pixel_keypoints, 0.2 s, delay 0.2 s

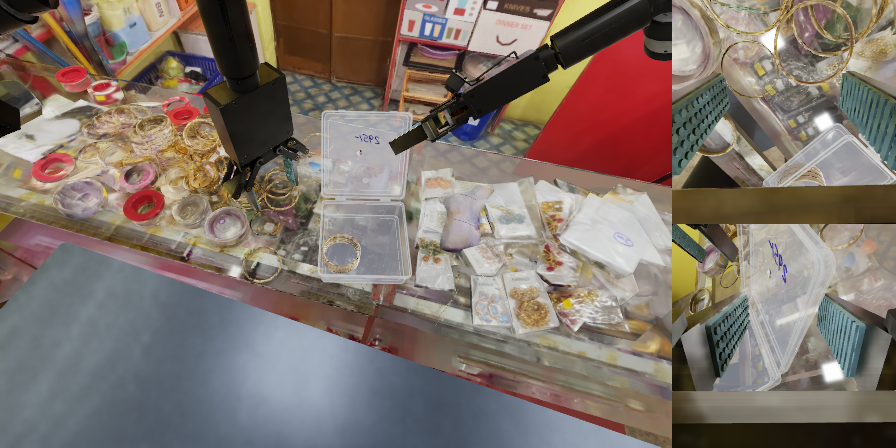R 112 -139 534, -76 35 55, 38 -45 81, 47. L -106 -54 547, 1 55 84, 73 -58 37, 72. Base. Head 19 57. Camera 497, 1 -54 -84

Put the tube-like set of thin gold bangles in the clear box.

R638316500562384496571368504 L400366544443429529391460545 B500500500
